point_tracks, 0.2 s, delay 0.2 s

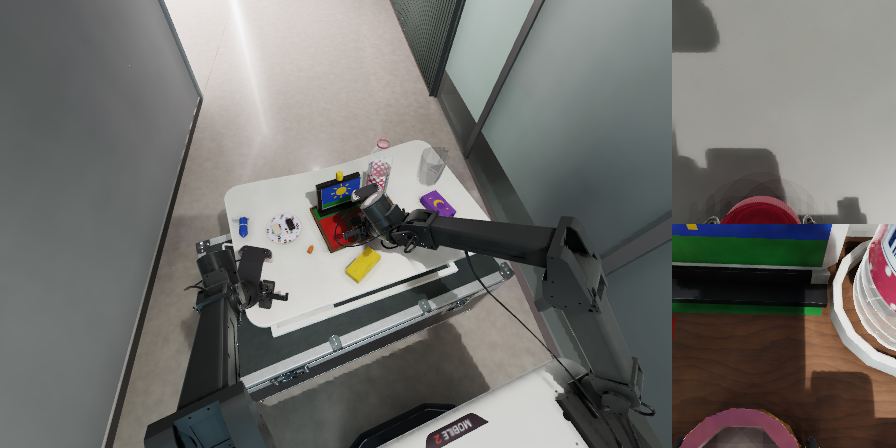R 77 -10 812, -28 -15 95, 91 -34 22, 38. L -182 157 715, 9 9 99, 99 13 -10, 30. Camera 709, 0 -56 -83
0: (383.0, 227.2, 0.698)
1: (354.5, 223.9, 0.805)
2: (373.4, 216.8, 0.818)
10: (240.5, 296.1, 0.596)
11: (270.6, 290.2, 0.712)
12: (250.9, 287.1, 0.717)

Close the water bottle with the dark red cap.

0: (383.1, 227.1, 0.698)
1: (360.8, 221.4, 0.809)
2: (367.3, 219.0, 0.814)
10: (238.7, 294.1, 0.586)
11: (263.3, 287.0, 0.704)
12: (255.3, 285.7, 0.706)
